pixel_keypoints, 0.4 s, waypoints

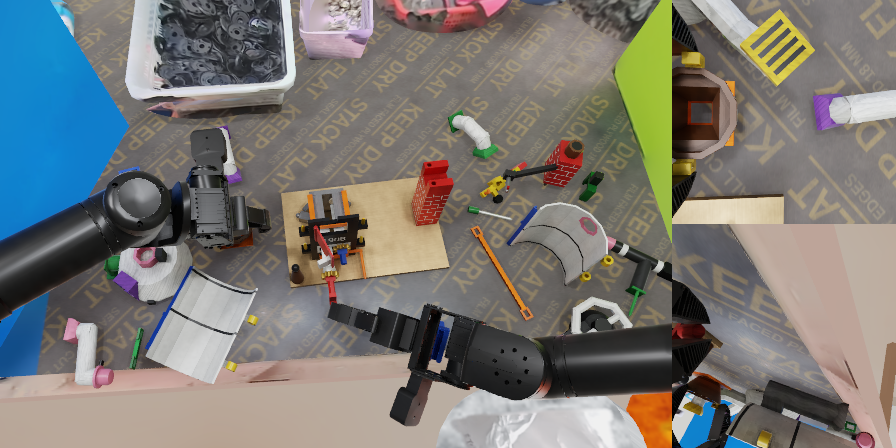R 3 148 856, -77 -14 62, -58 -27 -77, 12. L -182 12 906, -4 17 98, 99 -12 6, 89. Camera 873, 0 -42 -91

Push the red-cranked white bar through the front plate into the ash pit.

R560650504504624498497621509 L387491500418506499380513501
